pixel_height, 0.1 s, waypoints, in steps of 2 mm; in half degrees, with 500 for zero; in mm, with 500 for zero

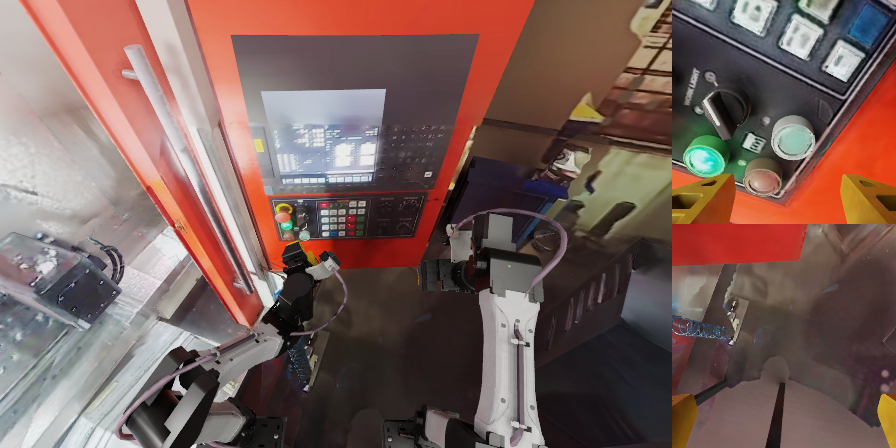R 250 573 340, -1 88 48, 100 1 1, 94. L -95 631 462, -4 2 100, 46 89 0, 53. Camera 1936, -1 75 66, 100 1 0

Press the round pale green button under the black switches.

R449277682 L304244652500500499447
